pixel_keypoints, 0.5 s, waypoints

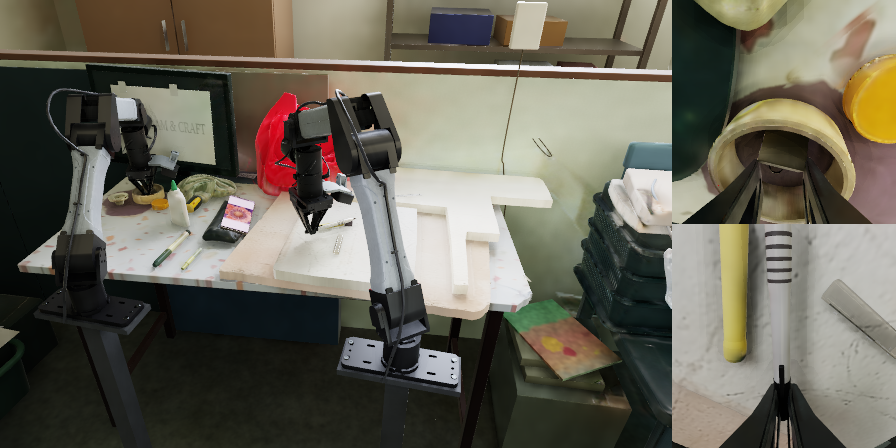R -57 8 1086, 1 88 48, 48 41 -77, 9. L -547 -100 1365, -1 81 59, 12 58 -80, 30. Camera 630, 1 -86 -50

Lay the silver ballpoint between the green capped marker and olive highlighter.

R473418486471485491476492496 L304393500312454503315443497
